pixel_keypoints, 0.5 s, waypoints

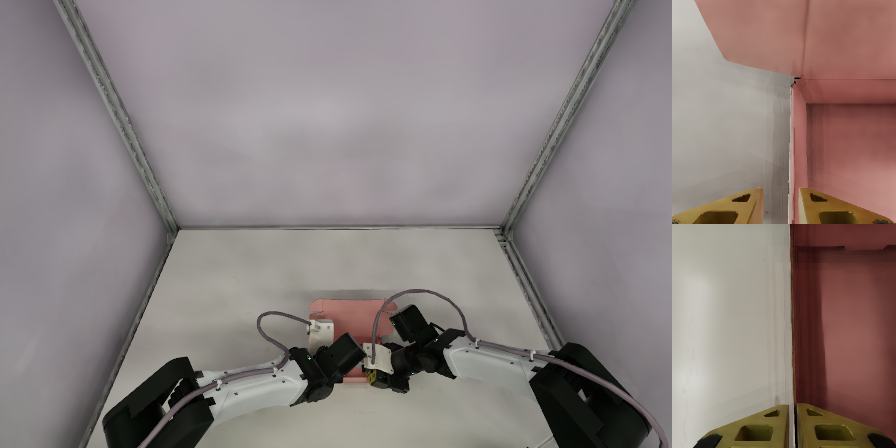R 83 360 795, -62 54 56, 0 -72 70, 1. L -39 320 809, -4 14 99, 100 1 3, 14. Camera 861, 1 -70 -71

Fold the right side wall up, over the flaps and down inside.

R573704500535732503535723497 L484717492494695493477695494
